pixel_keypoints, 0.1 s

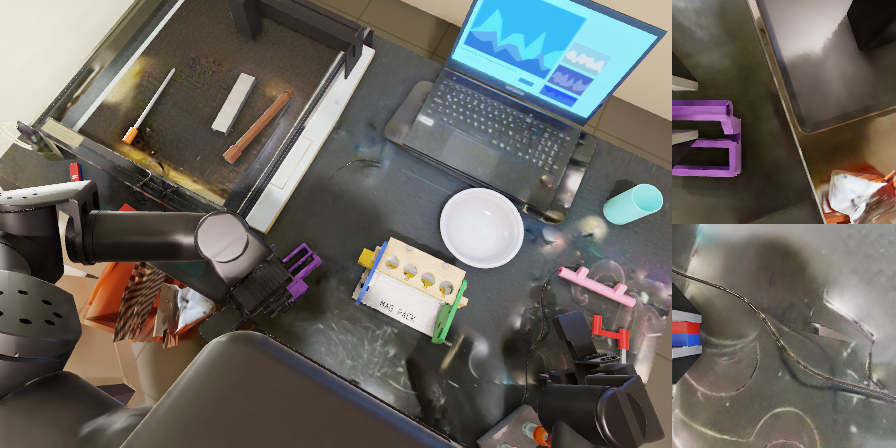R 432 314 832, 0 27 96, 97 -22 6, 18. L -123 150 853, -1 27 96, -67 -72 20, 31. Camera 899, 0 -28 -96

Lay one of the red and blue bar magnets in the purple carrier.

R752743482712736485721732484 L432598500432592501450624499
